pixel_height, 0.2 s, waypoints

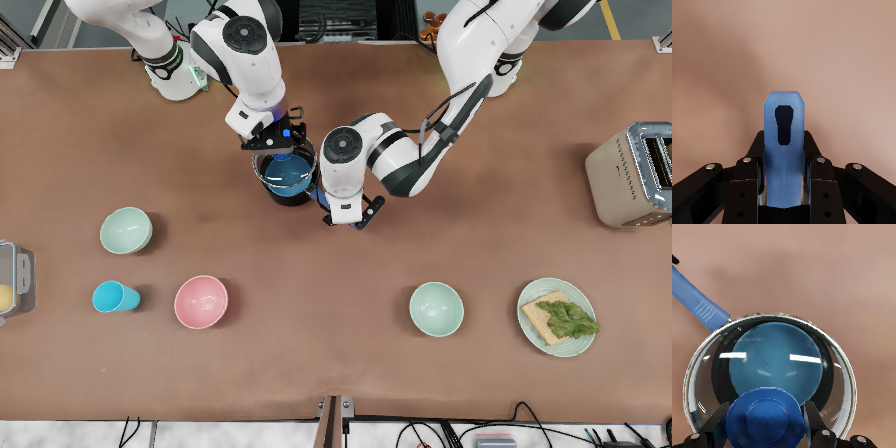R -148 753 451, 0 100 -1, -100 0 -10, 63. L 8 858 314, 1 100 0, -66 0 -75, 28. Camera 940, -1 95 32, 100 1 0

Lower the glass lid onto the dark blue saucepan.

R285158158501501500459 L344215083500500500472
